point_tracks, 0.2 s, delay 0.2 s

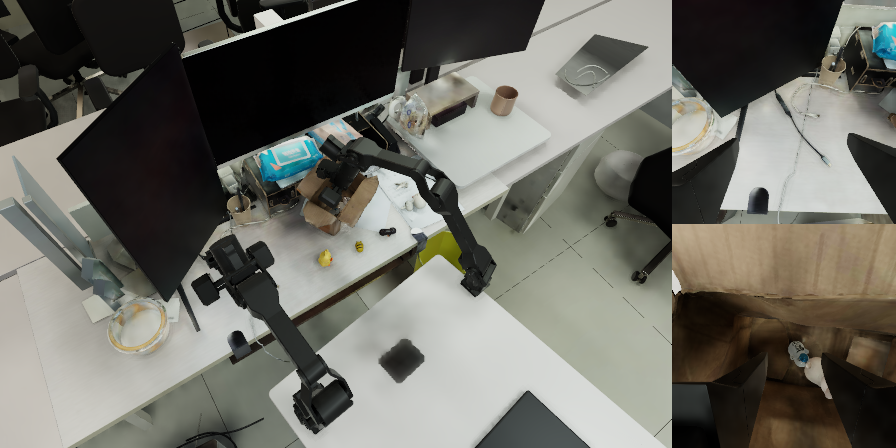R -10 -92 1426, -34 48 81, 44 -68 59, 42. L -262 103 1064, -45 -12 89, 80 -50 33, 85. Camera 1230, 0 -57 -82
0: (346.1, 174.4, 1.329)
1: (328.5, 201.9, 1.407)
2: (337.1, 189.6, 1.444)
10: (240.0, 277.9, 0.958)
11: (246.2, 255.2, 1.082)
12: (207.9, 278.6, 1.047)

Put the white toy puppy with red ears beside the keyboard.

0: (360.5, 156.1, 1.271)
1: (343.8, 189.7, 1.345)
2: (348.2, 170.3, 1.390)
10: (239.9, 277.8, 0.958)
11: (246.2, 255.1, 1.082)
12: (207.9, 278.6, 1.047)
